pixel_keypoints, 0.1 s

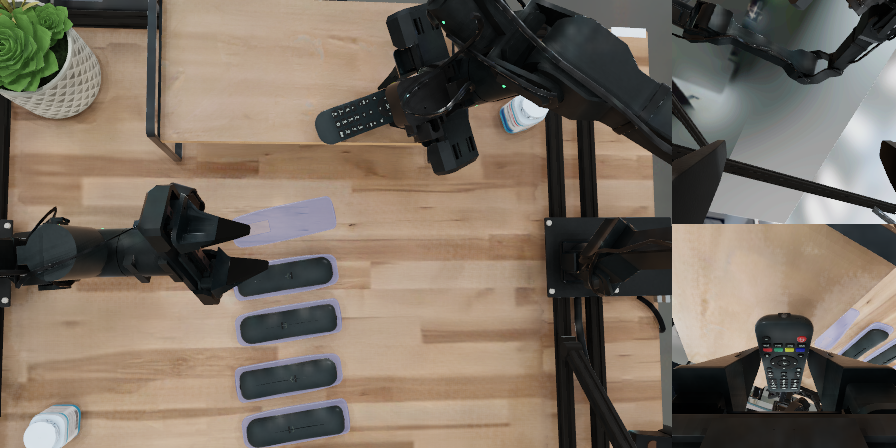R 71 -150 677, -59 4 80, 34 92 21, 43. L -98 29 610, 99 -3 -13, -13 -51 -85, 79. Camera 851, 9 -8 -99

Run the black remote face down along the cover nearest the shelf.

R614329505533332498538354490 L315543500403508503425567497
